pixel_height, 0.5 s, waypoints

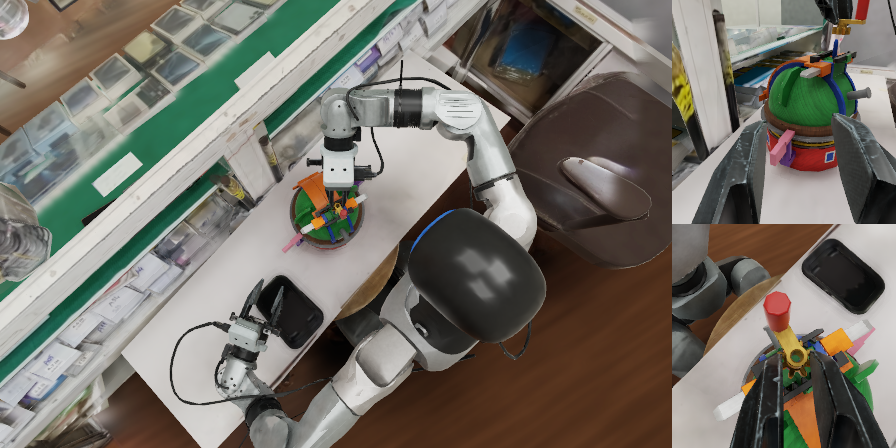R 2 712 217, -1 72 -70, -100 -1 1, 13. L -123 762 66, 35 -6 93, 94 0 -35, 33. Camera 919, 0 97 24, 100 0 0

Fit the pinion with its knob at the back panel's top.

R335202204500501498487 L271288157501500499499
